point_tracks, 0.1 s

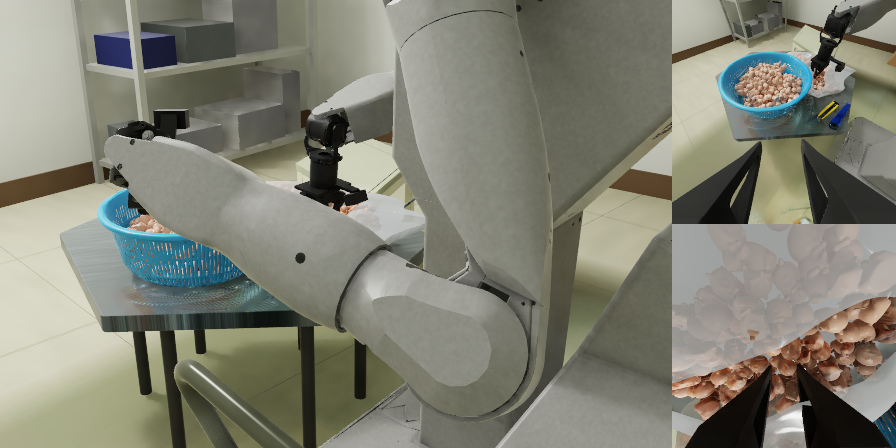R -30 0 1480, -4 91 41, -68 27 -68, 30. L -218 -37 1008, 2 18 98, 100 0 -2, 46. Camera 571, -1 -93 -36
0: (323.7, 170.4, 1.431)
1: (329.8, 220.8, 1.497)
2: (313.3, 227.3, 1.463)
10: (161.6, 177.8, 0.890)
11: (206.9, 198.2, 1.007)
12: (161.1, 198.4, 1.009)

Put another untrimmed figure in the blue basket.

0: (323.3, 172.7, 1.432)
1: (328.5, 223.6, 1.495)
2: (313.8, 229.2, 1.465)
10: (161.6, 177.8, 0.890)
11: (207.3, 198.2, 1.007)
12: (160.7, 198.4, 1.009)
